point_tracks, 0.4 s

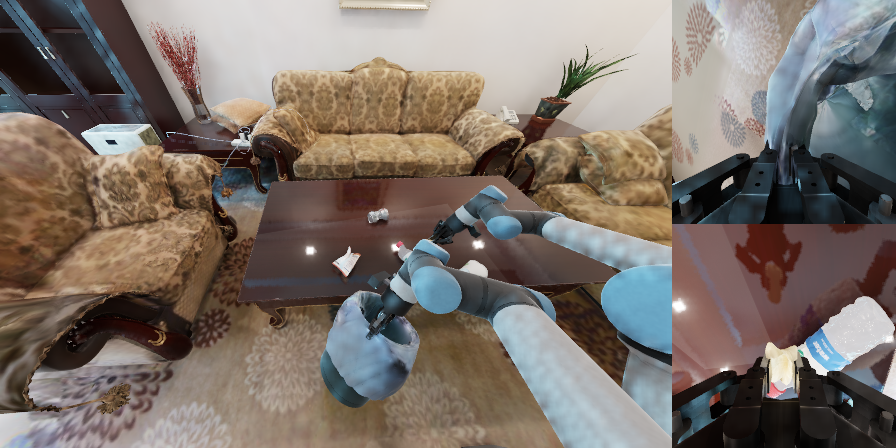R 432 75 873, -45 62 64, -16 65 -74, 18. L 100 309 548, -47 84 26, 57 6 82, 6. Camera 1285, 1 -69 -72
0: (455.3, 224.0, 0.796)
1: (431.9, 237.8, 0.887)
2: (433.6, 243.8, 0.859)
10: (395.0, 302.5, 0.517)
11: (373.4, 332.4, 0.558)
12: (369.6, 336.1, 0.537)

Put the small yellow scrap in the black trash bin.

0: (436.1, 239.1, 0.732)
1: (413.0, 257.4, 0.799)
2: (415.5, 261.3, 0.784)
10: (395.0, 302.6, 0.517)
11: (373.0, 332.9, 0.556)
12: (370.0, 335.8, 0.540)
